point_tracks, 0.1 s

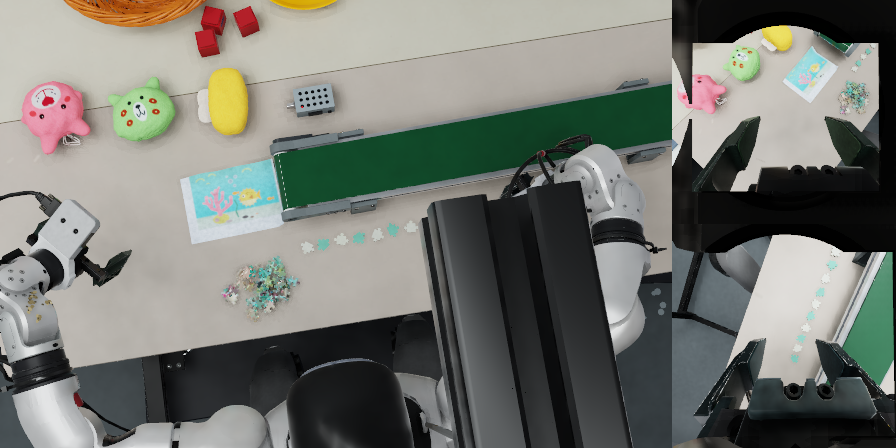R 249 -5 1154, -32 32 89, -51 -85 12, 59. L -306 15 1097, 41 -36 84, 77 63 -11, 76. Camera 1240, 0 -16 -99
0: (565.4, 189.8, 1.047)
1: (531.7, 244.8, 1.149)
2: (501.5, 196.2, 1.159)
10: (38.3, 273.0, 0.996)
11: (130.2, 258.7, 1.092)
12: (75.8, 212.8, 1.102)

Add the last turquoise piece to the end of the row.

0: (566.2, 190.4, 1.043)
1: (524.6, 247.9, 1.141)
2: (498.2, 196.0, 1.153)
10: (38.3, 273.1, 0.996)
11: (130.1, 258.7, 1.092)
12: (75.9, 213.0, 1.102)
